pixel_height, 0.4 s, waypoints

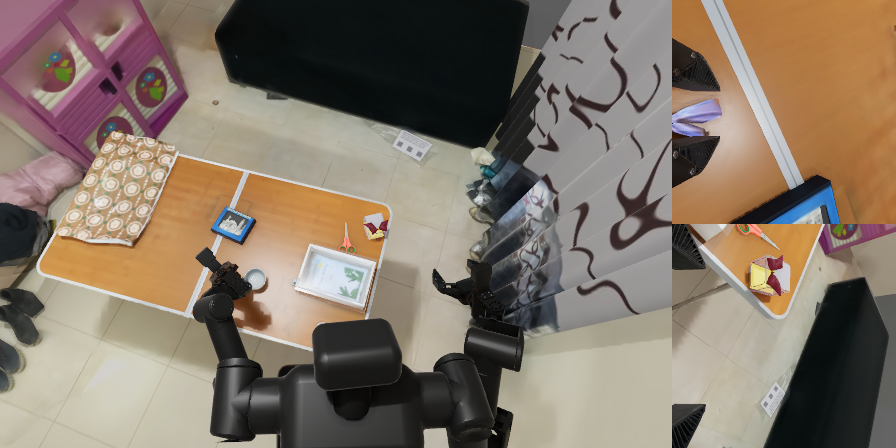R 363 1121 349, -23 59 78, 96 1 28, 108. L -401 1286 367, -42 82 39, 67 -1 75, 43. Camera 1317, 1 92 39, 100 -1 0

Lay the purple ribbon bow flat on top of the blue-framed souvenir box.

L221273017500500500457
